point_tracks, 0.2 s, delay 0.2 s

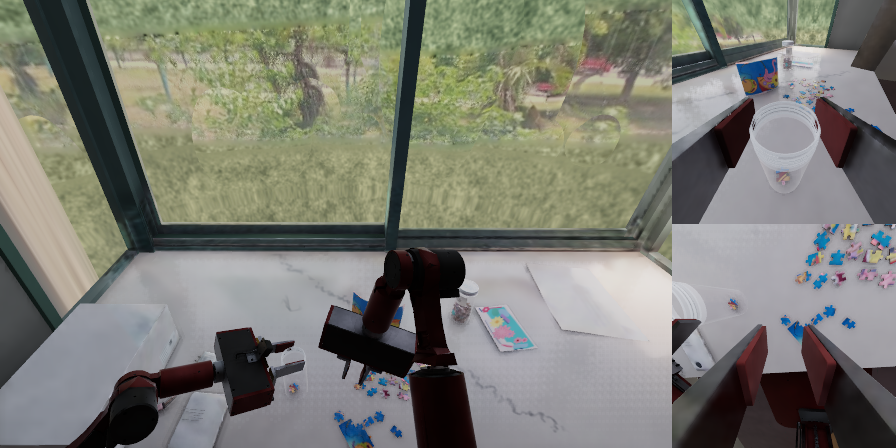R 35 293 626, -19 79 58, 95 30 -11, 27. L -92 281 683, 84 3 54, 47 46 -75, 49. Base. Camera 723, 0 -85 -52
0: (369.1, 337.7, 0.556)
1: (342.4, 369.2, 0.629)
2: (365.5, 377.7, 0.624)
10: (236.1, 367.9, 0.618)
11: (299.1, 368.7, 0.657)
12: (287.2, 343.6, 0.709)
base: (0.000, 0.000, 0.000)

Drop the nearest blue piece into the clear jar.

0: (394.1, 355.8, 0.560)
1: (369.4, 394.8, 0.619)
2: (391.8, 391.9, 0.630)
10: (236.4, 366.6, 0.618)
11: (298.4, 365.8, 0.660)
12: (288.4, 344.5, 0.705)
